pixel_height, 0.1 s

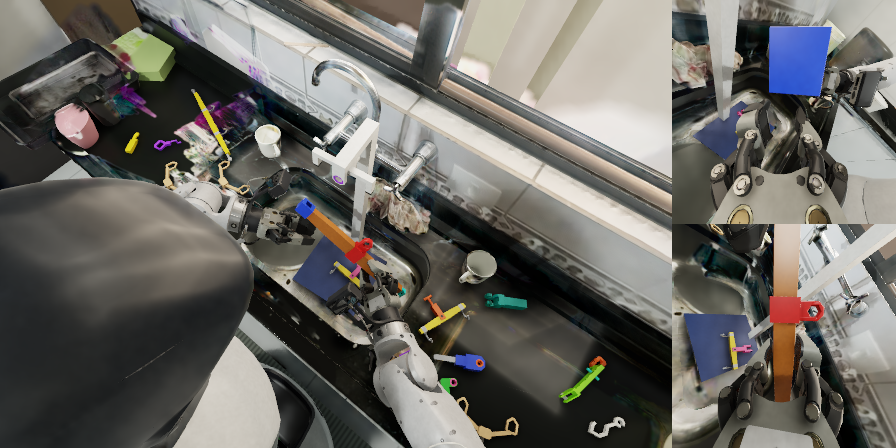R 76 795 294, -23 18 96, 66 -70 29, 30. L -59 767 361, 96 24 -17, -3 -48 -87, 31. Camera 931, 0 89 45, 100 0 0

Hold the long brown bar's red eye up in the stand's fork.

R370267136500500500470 L316235173497504494499
